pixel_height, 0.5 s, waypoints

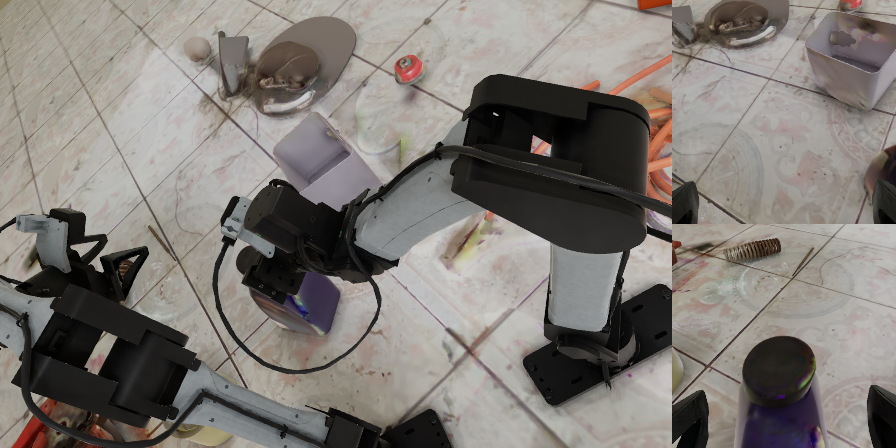R -404 512 391, -85 36 38, 40 0 92, 79. L -588 409 403, 25 52 81, 89 21 -41, 84. Camera 708, -39 72 57, 88 48 0

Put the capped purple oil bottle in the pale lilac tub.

R250259176500501499499 L119248298499500500499
